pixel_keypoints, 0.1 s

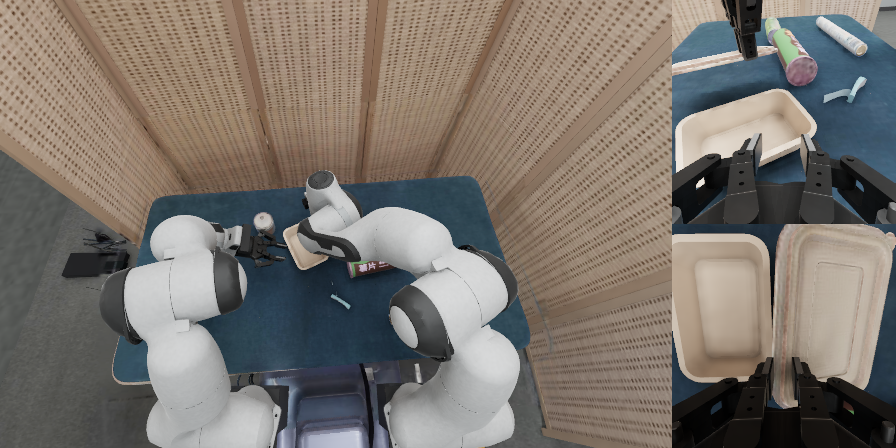R -28 38 1085, 3 47 88, 90 -40 18, 16. L -194 99 1087, 87 21 45, 0 91 -42, 36. Camera 1108, 0 -47 -88

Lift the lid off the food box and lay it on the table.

R503491497504514501509511497 L417528499449556499452530502
